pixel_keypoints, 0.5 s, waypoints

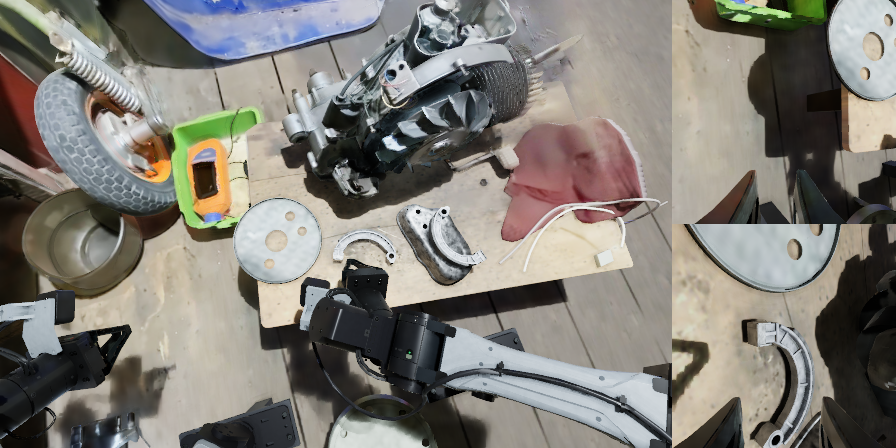R 26 90 642, -22 -38 90, 7 -92 -38, 40. L -334 166 553, 27 -25 93, 91 -24 -33, 20. Camera 750, 0 -27 -96

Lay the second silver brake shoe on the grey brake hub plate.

R577605469540586474552534490 L201742500293660499272666501
